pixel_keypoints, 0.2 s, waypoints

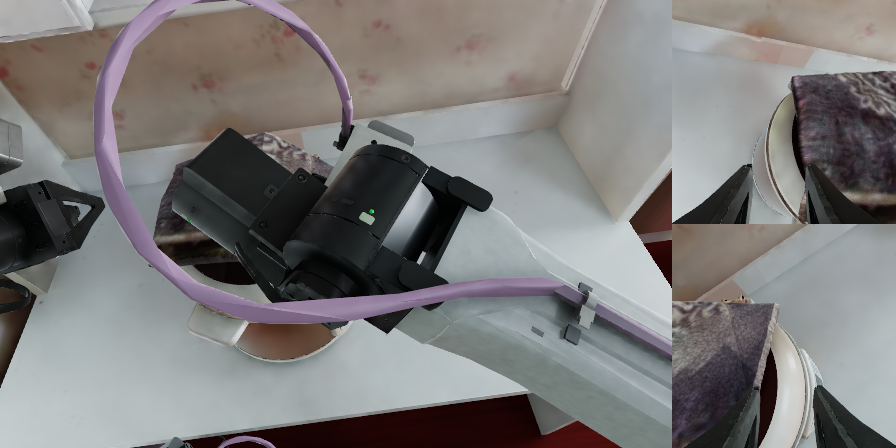R 11 -16 430, 12 -26 96, 92 40 -1, 30. L -275 -15 434, 20 -28 94, 93 -25 -28, 29. Camera 691, -9 -58 -81

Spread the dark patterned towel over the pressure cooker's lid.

R493528487481464492528495495 L134535490266469490228488494
